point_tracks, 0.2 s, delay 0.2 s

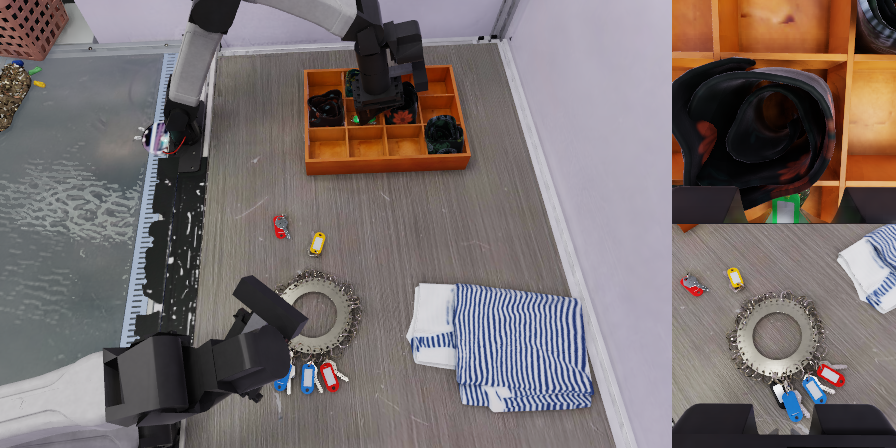R -107 204 674, 34 -2 94, 79 55 -27, 10. L 57 -237 1011, 20 44 88, 5 89 -45, 19. Camera 832, 0 -45 -89
0: (215.4, 392.8, 0.561)
1: (255.7, 356.2, 0.678)
2: (271.1, 369.1, 0.670)
10: (352.6, 77.7, 0.906)
11: (362.6, 123.7, 1.002)
12: (361.3, 109.7, 1.020)

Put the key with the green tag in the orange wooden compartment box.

0: (215.2, 392.9, 0.561)
1: (255.2, 355.9, 0.678)
2: (271.3, 369.4, 0.669)
10: (351.1, 81.7, 0.918)
11: (361.5, 123.4, 1.018)
12: (361.0, 116.3, 1.027)
